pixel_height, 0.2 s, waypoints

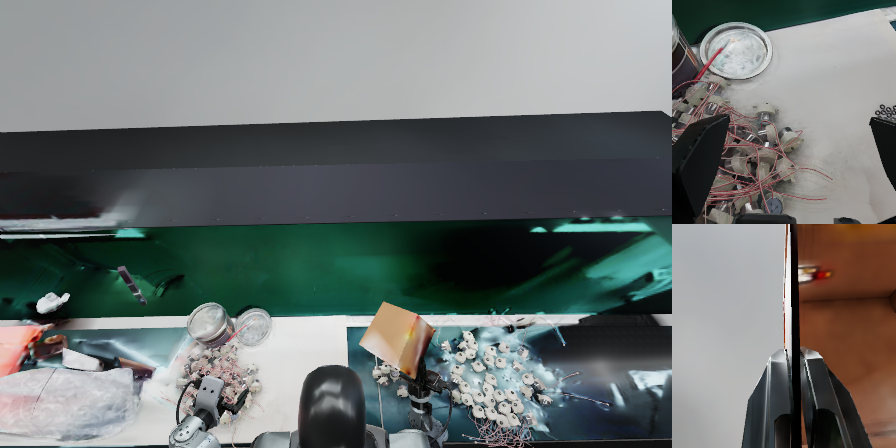R 220 887 263, -1 -69 72, -66 54 52, 4. L -291 875 195, 27 59 76, 95 -3 -31, 82. Camera 1072, -1 75 66, 100 2 0

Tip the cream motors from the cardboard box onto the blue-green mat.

R420359180496497501496
